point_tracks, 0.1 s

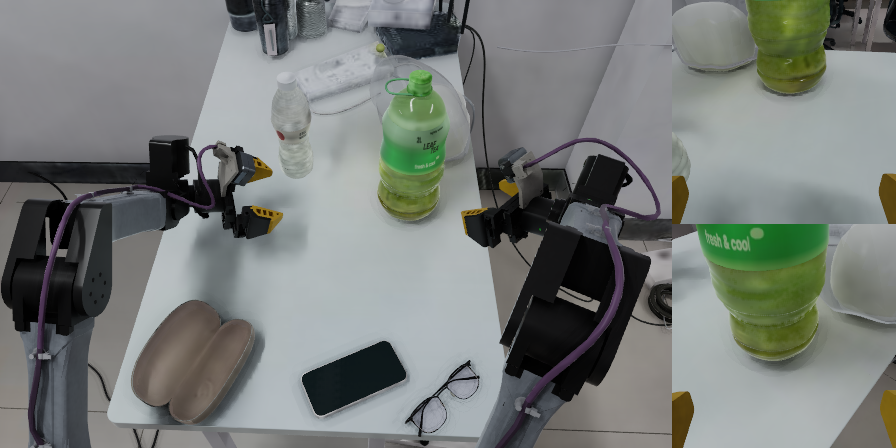R 249 -39 903, -60 -27 75, 75 -51 42, 93. L -114 -53 962, 94 -5 33, 24 79 -56, 92. Camera 806, -3 -63 -78
0: (552.2, 219.5, 0.813)
1: (464.5, 218.0, 0.879)
2: (507.8, 184.1, 0.927)
10: (201.1, 196.1, 0.923)
11: (276.7, 218.8, 0.931)
12: (265.6, 170.1, 0.994)

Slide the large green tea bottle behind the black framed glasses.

0: (536.2, 220.3, 0.867)
1: (451.7, 224.1, 0.912)
2: (483.9, 187.9, 0.973)
10: (202.7, 208.1, 0.944)
11: (275.8, 231.9, 0.944)
12: (267.6, 185.7, 1.015)
